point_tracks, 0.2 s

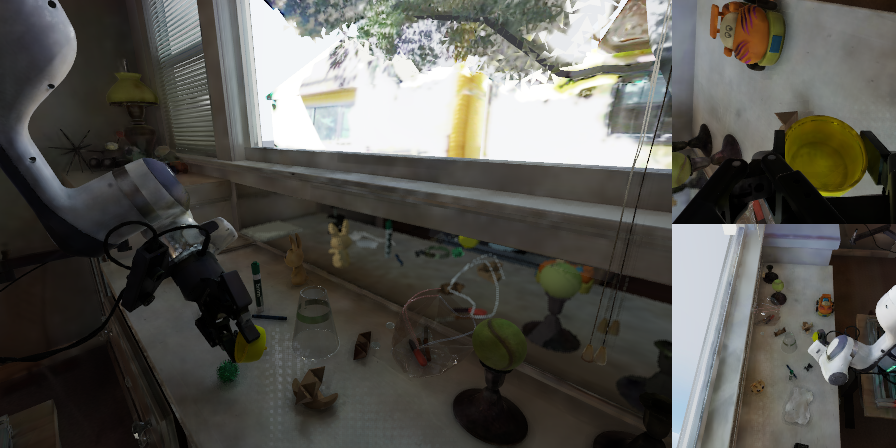R -138 184 496, 63 70 -33, -50 69 52, 57. Camera 396, -2 -96 -28
0: (205.3, 285.1, 0.536)
1: (254.3, 332.2, 0.476)
2: (236.1, 357.8, 0.516)

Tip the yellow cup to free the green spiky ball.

0: (201.7, 291.1, 0.529)
1: (256.9, 339.6, 0.499)
2: (240.4, 356.7, 0.500)
